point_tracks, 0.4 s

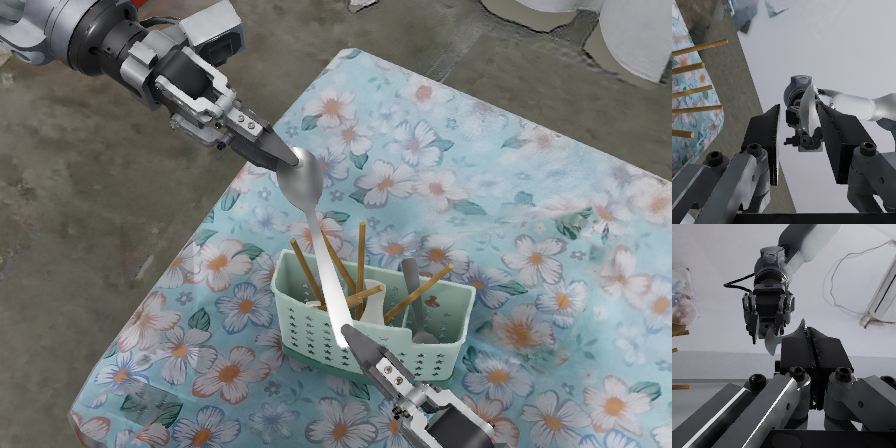R 11 78 587, -69 -71 15, 7 -28 -96, 3. L -40 -49 665, 81 57 -14, 4 -29 -96, 28. Camera 868, 0 -56 -83
0: (474.8, 466.7, 0.569)
1: (350.4, 339.1, 0.598)
2: (353.3, 334.1, 0.576)
10: (165.9, 79.1, 0.681)
11: (284.8, 150.3, 0.642)
12: (286.0, 172.1, 0.687)

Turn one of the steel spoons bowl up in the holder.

0: (474.7, 466.7, 0.569)
1: (350.5, 338.9, 0.597)
2: (353.1, 334.6, 0.578)
10: (175.5, 86.8, 0.679)
11: (294.8, 165.9, 0.652)
12: (295.1, 174.8, 0.671)
